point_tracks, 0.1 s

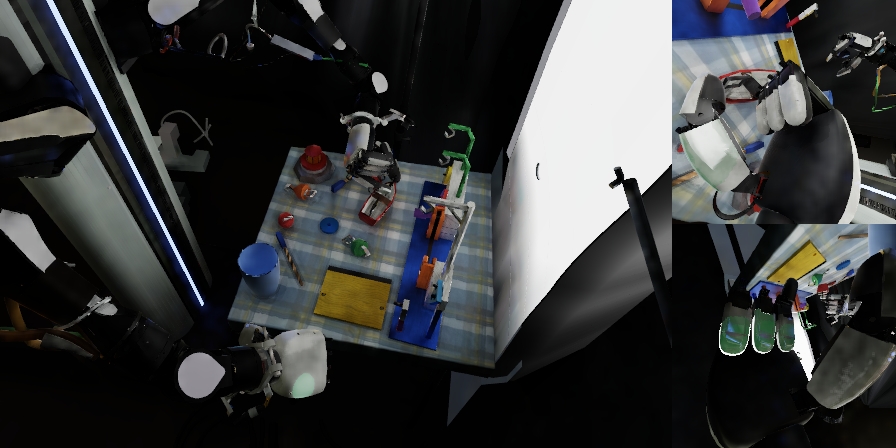R -95 188 740, -16 -43 89, -93 -23 -28, 65, tips 47 123 71, 58 37 85, 27 85 -4, 45 78 -12, 57 81 -32. L 126 -91 1016, 36 78 51, -51 62 -60, 25, tips 37 -98 72, 40 -51 79, 18 -76 6, 34 -76 -8, 48 -75 -21. Camera 815, 0 -61 -79
0: (282.5, 392.8, 0.633)
1: (303.3, 341.6, 0.752)
2: (253.3, 333.2, 0.728)
3: (0.047, 0.123, 0.071)
4: (0.058, 0.037, 0.085)
5: (0.027, 0.085, -0.004)
6: (0.045, 0.078, -0.012)
7: (0.057, 0.081, -0.032)
10: (375.0, 137.4, 0.954)
11: (387.3, 189.6, 1.002)
12: (395.8, 178.4, 1.029)
13: (0.037, -0.098, 0.072)
14: (0.040, -0.051, 0.079)
15: (0.018, -0.076, 0.006)
16: (0.034, -0.076, -0.008)
17: (0.048, -0.075, -0.021)

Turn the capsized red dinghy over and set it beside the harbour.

0: (282.6, 392.7, 0.633)
1: (304.8, 341.8, 0.752)
2: (251.7, 332.9, 0.727)
3: (0.047, 0.122, 0.071)
10: (377.5, 142.0, 0.956)
11: (394.2, 192.6, 0.999)
12: (401.2, 185.2, 1.015)
